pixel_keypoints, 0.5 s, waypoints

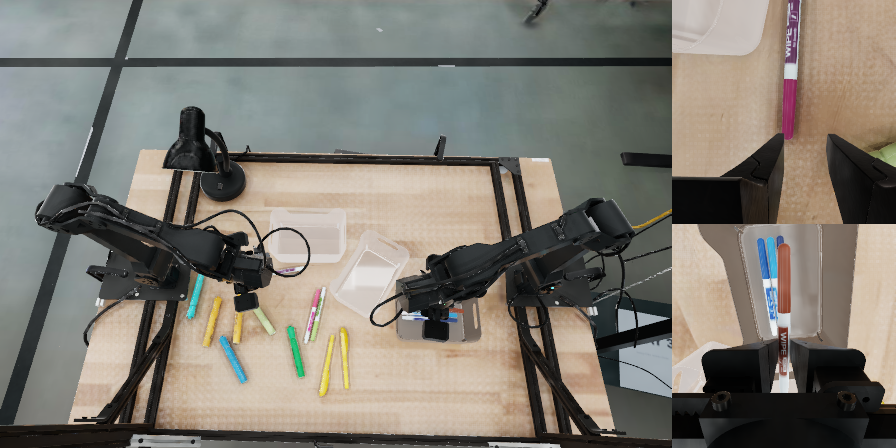R 205 181 916, -8 43 90, -15 89 -43, 9. L -201 124 998, 20 23 95, 21 94 -28, 21. Camera 1023, 1 -43 -90

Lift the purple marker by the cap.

R610600503597616500597629505 L398566520418585520418565517
